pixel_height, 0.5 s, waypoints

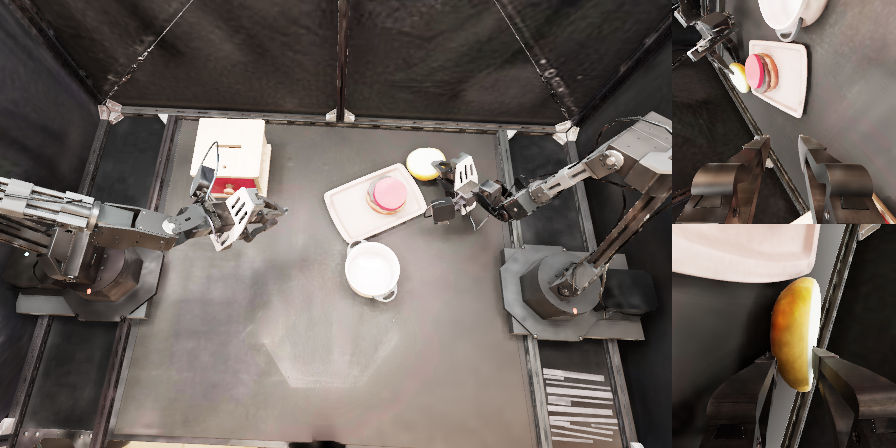R 256 841 477, -51 51 69, -31 -86 40, 22. L -103 714 300, 66 61 44, -55 79 -27, 25. Camera 871, 2 93 37, 100 -2 0

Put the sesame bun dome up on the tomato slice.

R435169031500500501497 L277216157500500500499
